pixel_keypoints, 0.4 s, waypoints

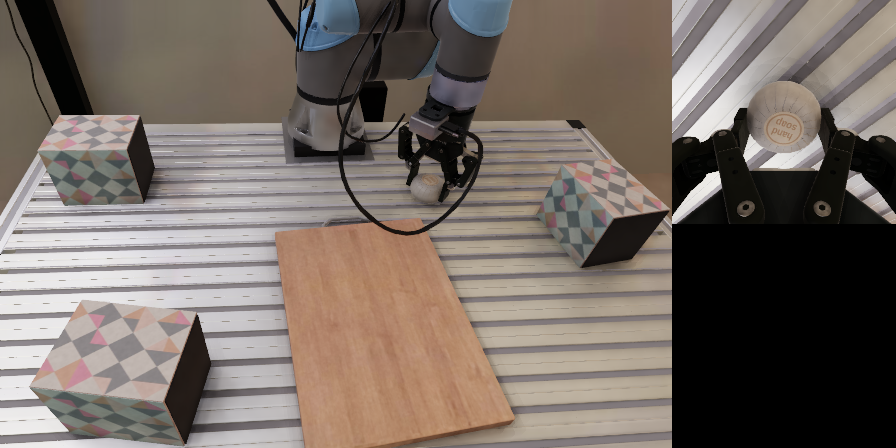R 160 -66 781, -6 71 70, 78 47 -41, 60. Camera 512, 6 -71 -70

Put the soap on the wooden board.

R615320444587410440608425460
